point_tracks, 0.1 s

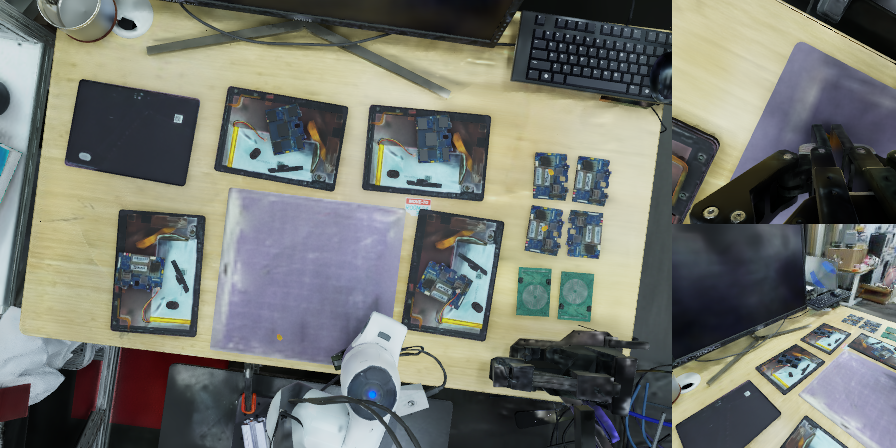R 57 238 1090, 2 3 100, -95 31 1, 9. Camera 1103, 0 1 -100
0: (367.0, 357.7, 0.970)
1: (372.0, 342.6, 1.090)
2: (357.8, 347.3, 1.090)

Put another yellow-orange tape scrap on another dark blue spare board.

0: (366.9, 359.1, 0.961)
1: (369.6, 344.6, 1.081)
2: (359.9, 347.8, 1.081)
